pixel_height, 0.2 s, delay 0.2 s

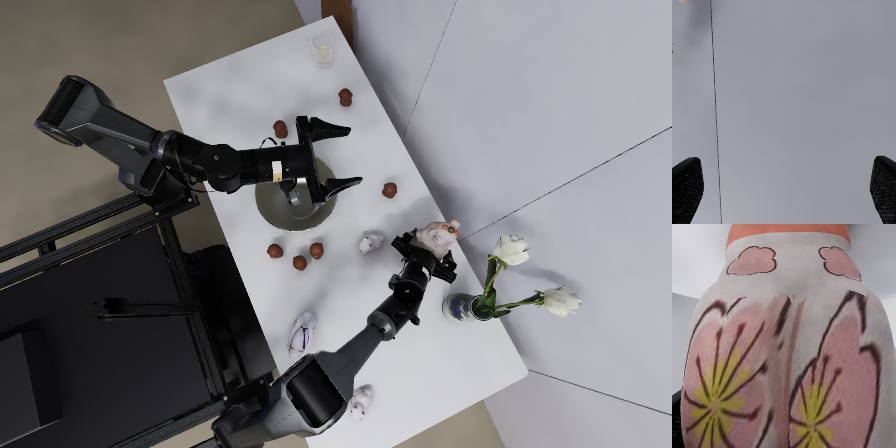R 230 847 152, 42 65 63, -83 0 56, 89. L 23 577 262, 95 22 21, -21 -1 98, 87. Camera 953, 0 97 23, 100 0 0

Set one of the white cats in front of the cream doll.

R430244106500500501511 L348156376500500500501
